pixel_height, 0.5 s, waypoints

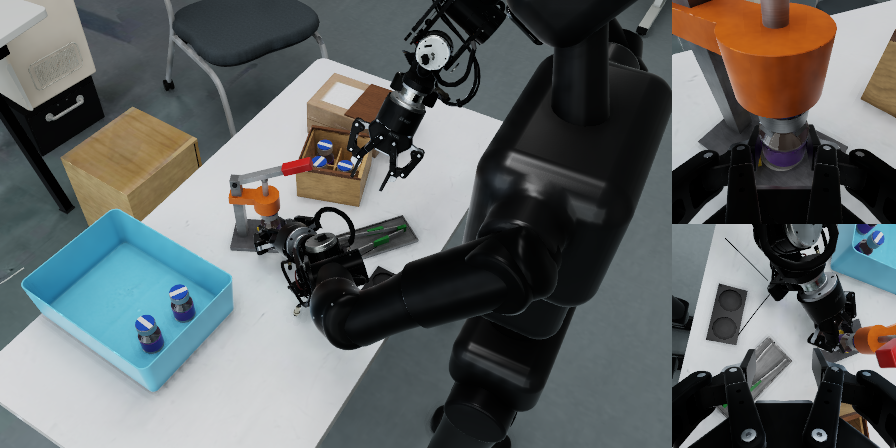R 68 842 863, -38 88 -28, -89 -28 35, 56. L -127 1026 906, -44 50 74, 86 1 51, 42. Camera 1068, 1 75 66, 100 -1 0

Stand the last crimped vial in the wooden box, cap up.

R368179226500500500501 L305223062505514504458
